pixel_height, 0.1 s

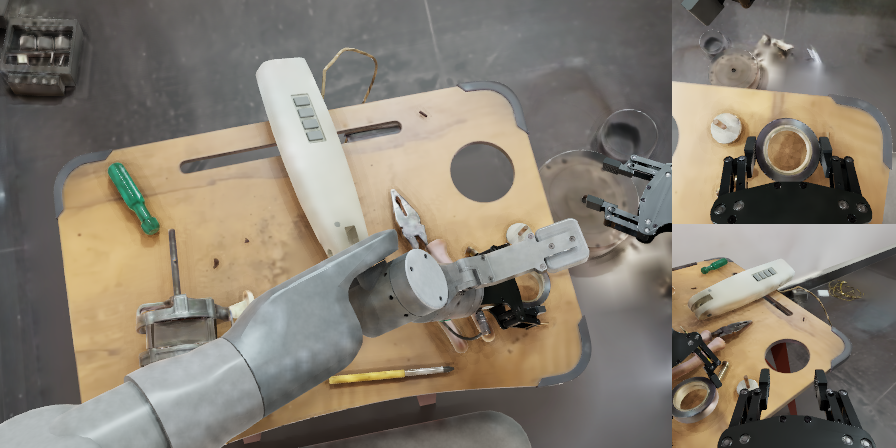R 304 884 311, -86 25 44, 46 1 89, 41. L 215 950 214, 64 74 20, 30 0 -95, 57. Camera 991, 0 96 29, 100 0 0

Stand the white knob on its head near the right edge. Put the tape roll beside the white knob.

R614182112500500500501 L524289032500500500459
